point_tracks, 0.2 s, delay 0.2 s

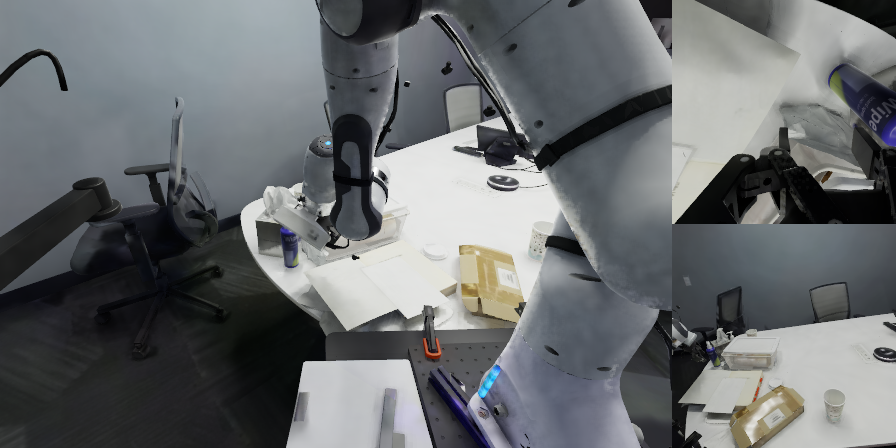R -58 43 926, -13 57 81, -82 -52 24, 53. Camera 670, 0 -86 -51
0: (318.5, 213.8, 0.829)
1: (325.6, 247.4, 0.918)
2: (303.9, 232.9, 0.935)

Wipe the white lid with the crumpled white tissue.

0: (323.8, 222.2, 0.858)
1: (331.6, 248.3, 0.960)
2: (304.5, 241.2, 0.958)
